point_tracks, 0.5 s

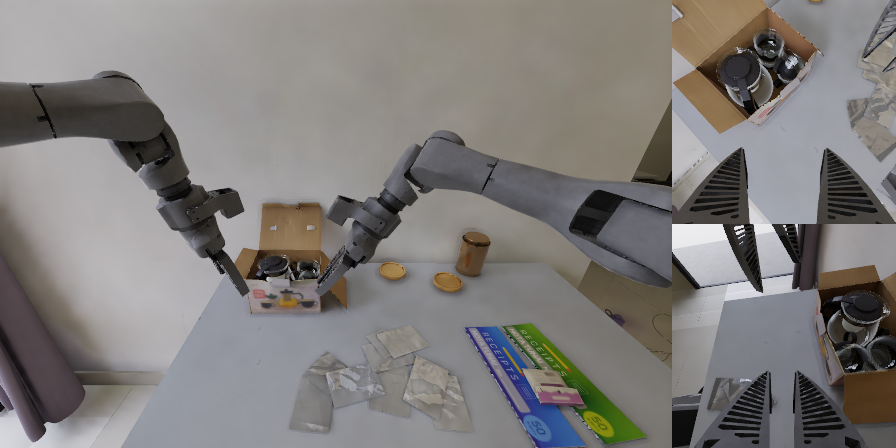R -32 143 638, -58 76 31, 6 -34 94, 30. L -242 130 636, 19 78 59, 70 32 -64, 98. Base. Camera 600, 0 -89 -45
0: (352.9, 247.4, 0.601)
1: (321.3, 290.7, 0.614)
2: (323.6, 278.9, 0.662)
10: (209.0, 241.1, 0.564)
11: (244.9, 291.4, 0.598)
12: (222.0, 268.5, 0.674)
base: (0.000, 0.000, 0.000)

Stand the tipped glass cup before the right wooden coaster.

0: (353.0, 247.5, 0.601)
1: (321.3, 290.9, 0.614)
2: (323.7, 278.9, 0.662)
10: (208.9, 241.1, 0.564)
11: (245.0, 291.5, 0.597)
12: (221.9, 268.4, 0.674)
base: (0.024, 0.005, 0.000)
